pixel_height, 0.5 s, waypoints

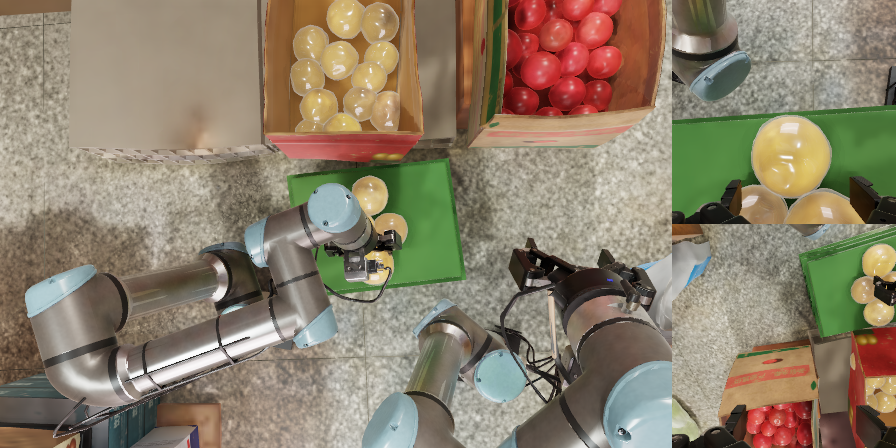R 235 691 12, 8 89 45, -99 1 16, 88. L -26 1092 15, 16 96 -22, -99 14 -10, 87. Camera 1205, -9 99 7, 100 9 0

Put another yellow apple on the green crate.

R565251514500500500501 L384187220518462488501
